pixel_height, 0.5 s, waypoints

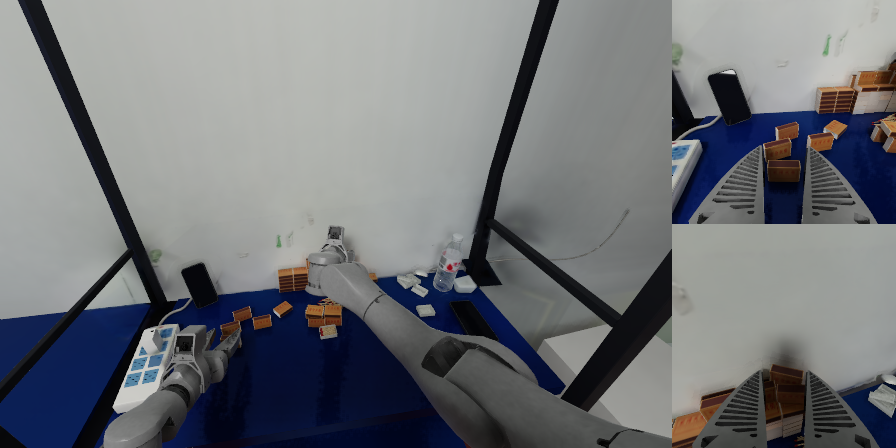R 22 528 744, 14 47 87, 99 0 -16, 56. L -289 608 481, -3 43 90, 100 0 3, 55. Base. Camera 685, 0 49 87, 100 -1 0

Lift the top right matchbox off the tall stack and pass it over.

R342253151500500500501 L225334078500500500502 B500500500
